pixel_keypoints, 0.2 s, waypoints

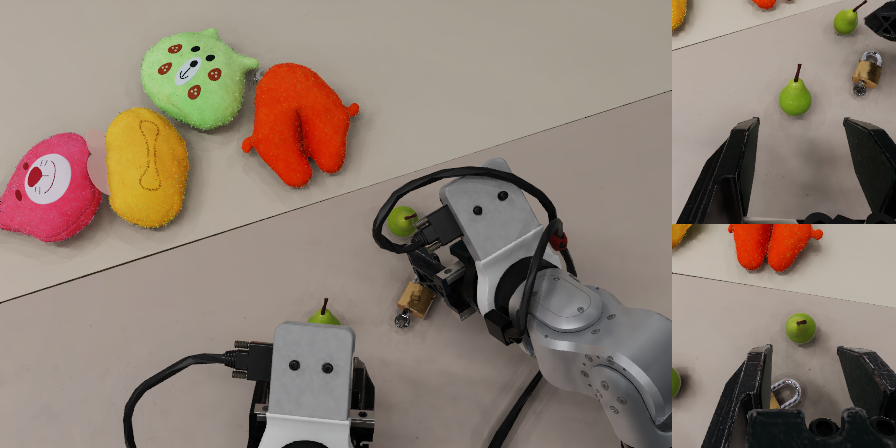R 77 11 709, -44 -31 84, 83 -49 26, 39. L -13 100 648, 5 -46 89, 100 6 -2, 45. Camera 682, 0 -47 -88

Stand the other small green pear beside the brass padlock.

R697607502567551501633491503 L465884475528722480427715480
